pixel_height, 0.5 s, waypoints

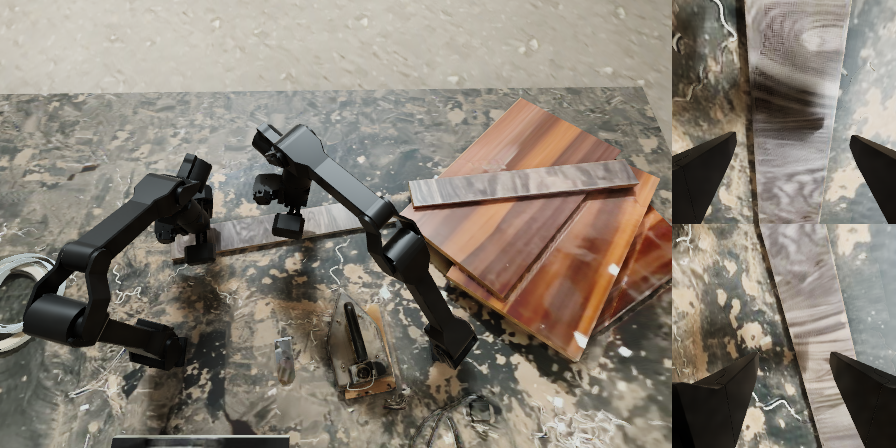R -91 743 301, -18 97 -18, 10 20 97, 54. L -298 805 281, 1 100 2, -17 -2 98, 86. Camera 861, 1 93 36, 100 -1 0

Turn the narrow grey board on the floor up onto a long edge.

R292216119501501500501 L214238018500500500500
